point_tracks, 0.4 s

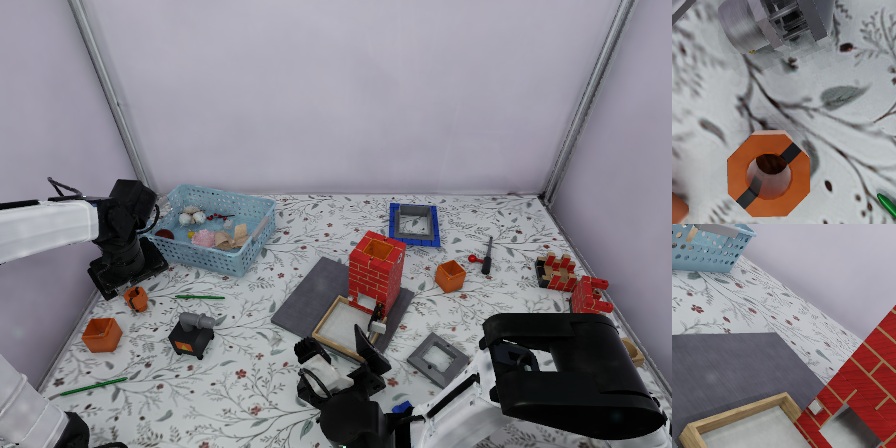R 1 207 662, -20 -57 80, 80 -56 -20, 92. L -395 113 773, -26 50 82, 74 -45 51, 73. Camera 678, -1 -77 -64
0: (353.5, 415.4, 0.566)
1: (310.3, 363.5, 0.673)
2: (364.0, 330.1, 0.650)
10: (123.7, 254.7, 0.674)
11: (157.8, 269.6, 0.797)
12: (110.5, 294.4, 0.749)

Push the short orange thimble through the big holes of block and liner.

0: (353.0, 414.5, 0.565)
1: (309.3, 362.6, 0.671)
2: (363.9, 329.0, 0.649)
10: (126.0, 263.9, 0.709)
11: (158.4, 275.8, 0.833)
12: (113.1, 300.6, 0.785)
